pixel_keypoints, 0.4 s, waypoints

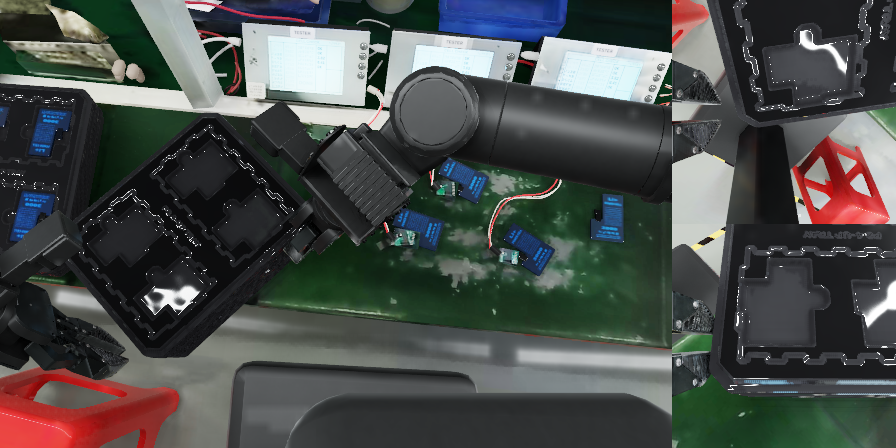R -41 27 755, -30 32 90, 69 -59 43, 16. L -275 165 683, 46 47 76, 48 59 -65, 16. Camera 844, 0 -23 -97

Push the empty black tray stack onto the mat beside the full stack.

R495484500462537502478517499 L219638572304696559293669562
